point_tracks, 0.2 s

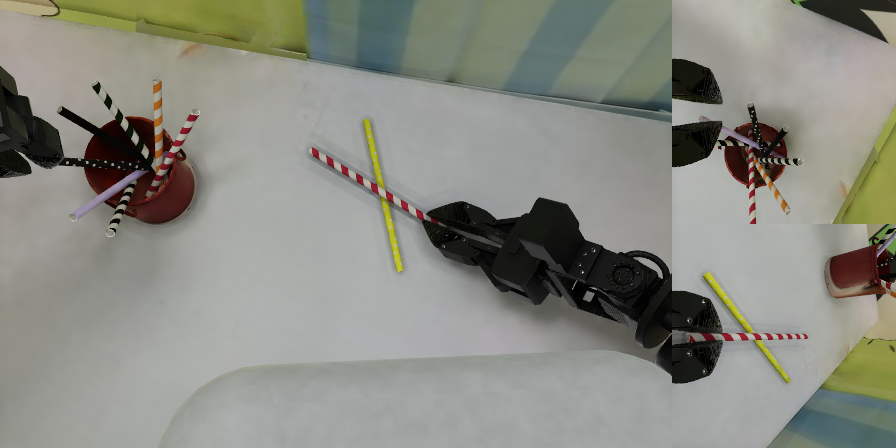R 117 -4 878, -68 -30 66, 52 -84 16, 6. L -289 -58 700, 0 18 98, 96 -27 5, 16. Camera 887, 0 -18 -98
0: (517.6, 253.5, 0.798)
1: (427.6, 230.1, 0.876)
2: (438.4, 212.2, 0.880)
10: (-25.4, 123.4, 0.582)
11: (53.6, 158.5, 0.701)
12: (16.7, 168.5, 0.699)

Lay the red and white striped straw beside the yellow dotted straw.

0: (525.1, 248.2, 0.767)
1: (431.6, 223.2, 0.845)
2: (441.9, 206.1, 0.849)
10: (-25.4, 123.5, 0.582)
11: (53.8, 158.5, 0.701)
12: (16.5, 168.6, 0.699)
